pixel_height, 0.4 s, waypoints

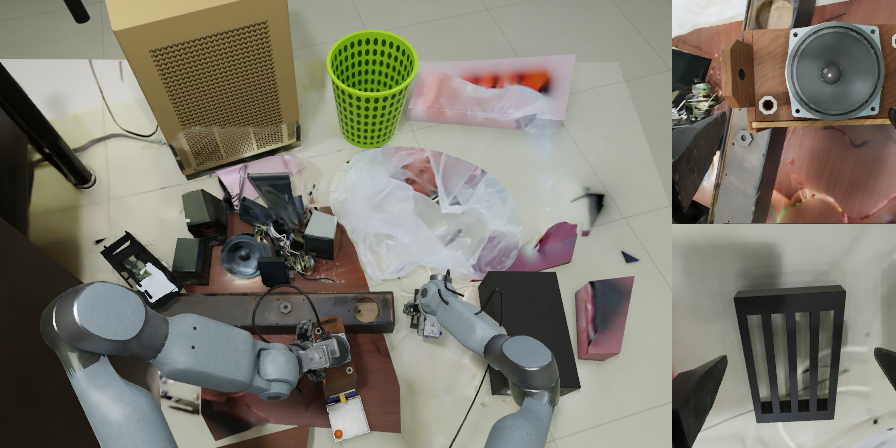R 255 1485 480, 2 99 16, -98 -1 20, 96. L -57 1186 312, 25 88 41, 25 35 -90, 96. Camera 1528, -1 88 48, 100 2 0

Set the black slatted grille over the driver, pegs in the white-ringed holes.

R424319015499500499501 L312323355501499500501
